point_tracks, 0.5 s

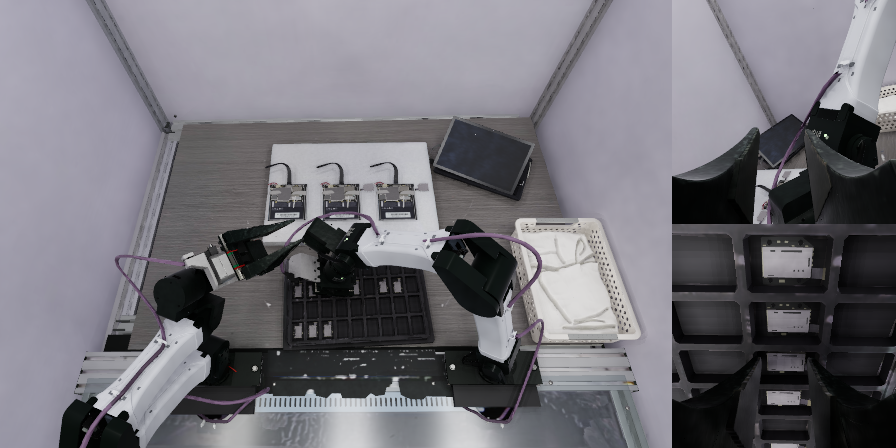R 6 157 996, -30 49 82, -6 -86 50, 32. L -77 14 699, 84 -44 -32, 45 89 -7, 33. Camera 963, -2 -50 -87
0: (354.9, 268.2, 0.898)
1: (339.0, 298.1, 0.983)
2: (337.7, 278.0, 1.009)
10: (238.2, 261.2, 0.738)
11: (298.0, 246.2, 0.698)
12: (284.5, 218.6, 0.701)

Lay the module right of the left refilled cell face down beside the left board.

0: (354.8, 268.6, 0.900)
1: (339.2, 295.2, 0.990)
2: (338.3, 282.1, 1.007)
10: (238.2, 261.2, 0.738)
11: (299.0, 248.2, 0.697)
12: (283.5, 216.5, 0.702)
